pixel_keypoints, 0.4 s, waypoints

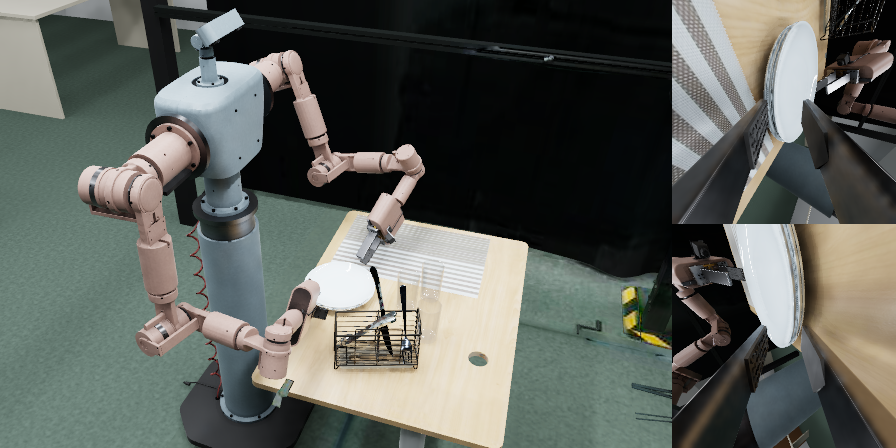R -62 203 1609, 20 -10 98, -29 94 16, 32. L 80 96 1755, -51 81 -29, -30 -49 -82, 31. Camera 1123, 0 -83 -56

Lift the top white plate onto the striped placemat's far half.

R466629501480601501476624500 L546504502525548504528557500
